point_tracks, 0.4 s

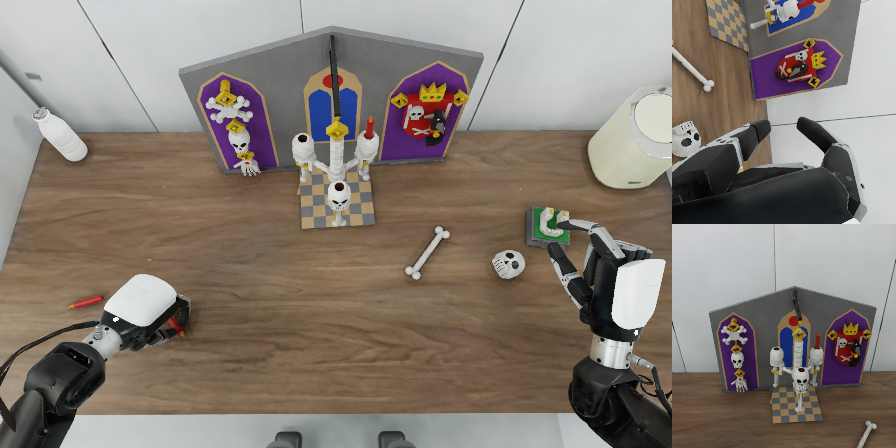R 321 17 649, -42 -61 67, 10 -77 -63, 25, tips -9 132 178, -6 178 172, -12 129 110, -34 125 105, -51 127 109. L -292 189 828, 17 60 78, 61 -68 40, 10, tips 50 142 167, 46 172 161, 41 131 105, 62 128 97, 78 128 96. Camera 849, 0 -41 -91
0: (630.7, 295.7, 0.568)
1: (552.7, 247.5, 0.663)
2: (565.5, 224.1, 0.635)
3: (-0.009, 0.132, 0.178)
4: (-0.006, 0.178, 0.172)
5: (-0.012, 0.129, 0.110)
6: (-0.034, 0.125, 0.105)
7: (-0.051, 0.127, 0.109)
10: (144.2, 295.7, 0.735)
11: (183.0, 321.0, 0.834)
12: (171.0, 333.5, 0.822)
13: (0.050, 0.142, 0.167)
14: (0.046, 0.172, 0.161)
15: (0.041, 0.131, 0.105)
16: (0.062, 0.128, 0.097)
17: (0.078, 0.128, 0.096)

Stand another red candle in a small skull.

0: (630.6, 295.7, 0.568)
1: (551.5, 249.4, 0.666)
2: (566.5, 222.1, 0.633)
4: (-0.005, 0.177, 0.172)
10: (151.3, 272.7, 0.695)
11: (203.8, 298.4, 0.788)
12: (195.8, 307.3, 0.784)
13: (0.050, 0.141, 0.167)
